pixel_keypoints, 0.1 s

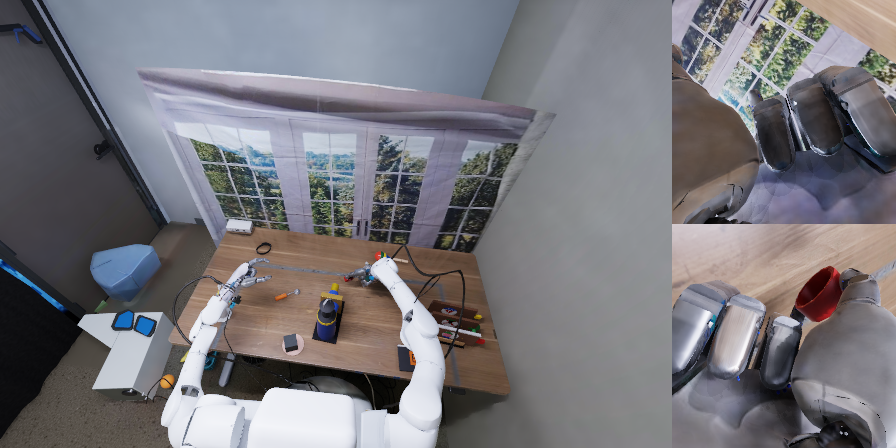R 66 266 1395, -82 48 32, -47 -25 -85, 41, tips -47 -144 227, -46 -198 228, -17 -148 123, 4 -150 118, 19 -160 112. L -296 203 1234, 90 8 44, -26 -70 66, 69, tips -77 120 226, -79 203 225, -34 144 124, -13 145 122, 3 152 113. Camera 1280, 4 -69 -72

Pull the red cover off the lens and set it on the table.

R534563495517583489515583515 L404569500431556504433584497t500500500i500500500
